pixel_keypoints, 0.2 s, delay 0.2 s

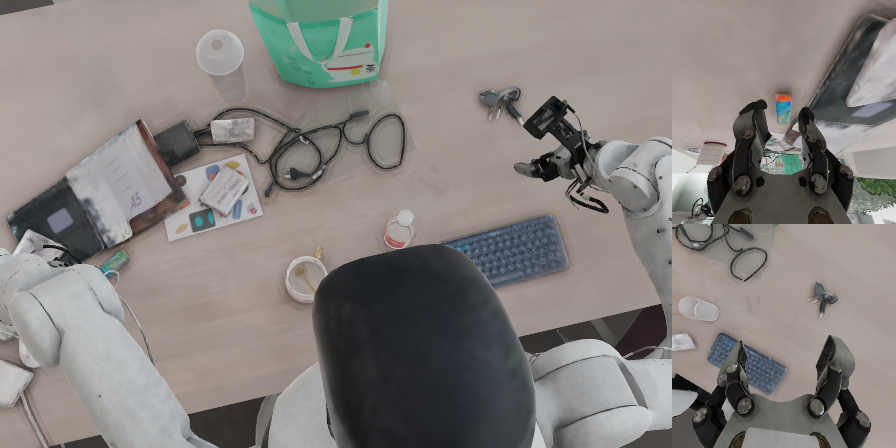R 368 -139 1189, -44 -26 86, 72 -68 16, 101. L -501 111 1298, 18 6 98, -69 -70 17, 39. Camera 1332, 0 -23 -97

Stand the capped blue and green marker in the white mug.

R748405500677418500718357500 L224584515251568513268595514
